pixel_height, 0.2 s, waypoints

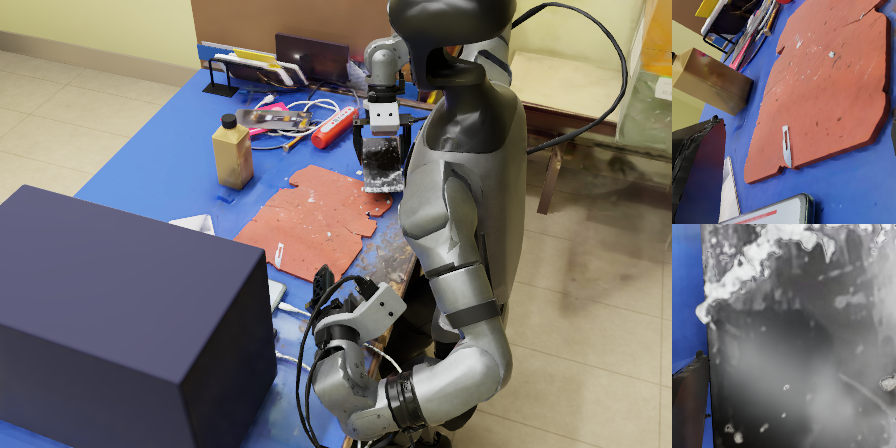R 79 733 959, 2 94 -35, -100 2 -1, 67. L 2 697 629, -1 14 99, 58 81 -11, 56. Camera 783, 0 68 73, 100 0 0

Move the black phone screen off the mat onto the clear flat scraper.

R424141046496531502494 L339286085500500500499
